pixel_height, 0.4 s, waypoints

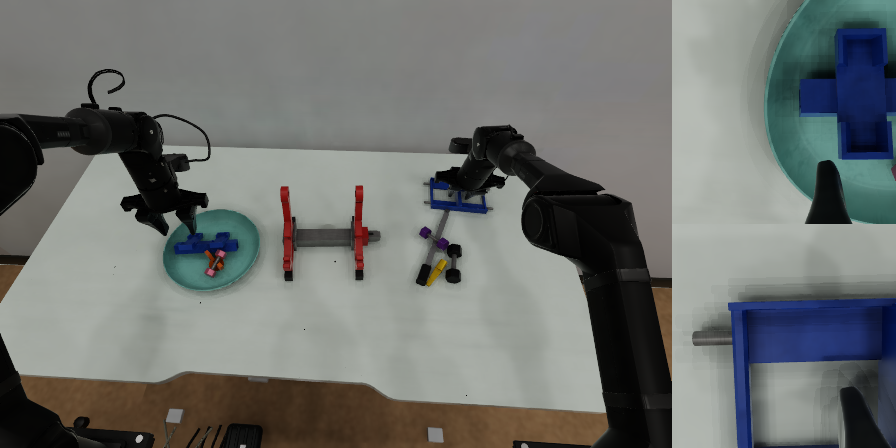R 292 641 543, 3 97 25, 99 0 -12, 29. L -304 562 390, 0 99 -10, 100 0 6, 47. Camera 658, 0 82 58, 100 0 0

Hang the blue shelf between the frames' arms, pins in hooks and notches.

R459192020501500500499 L179227096500500500499
